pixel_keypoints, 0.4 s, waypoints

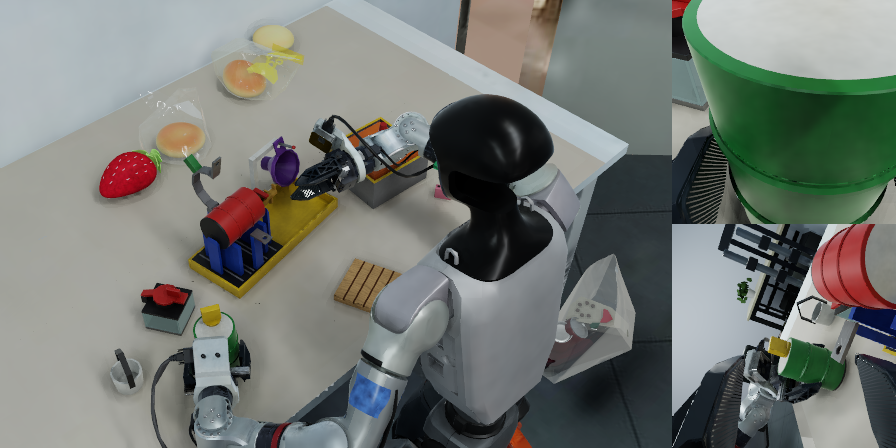R -60 -58 1357, -85 39 -34, -18 38 91, 50. L -180 190 1281, -5 -55 83, 100 -6 3, 65. Camera 1089, 0 -70 -72

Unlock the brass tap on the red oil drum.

R526428508458429523457465518 L378774499408687499361692500
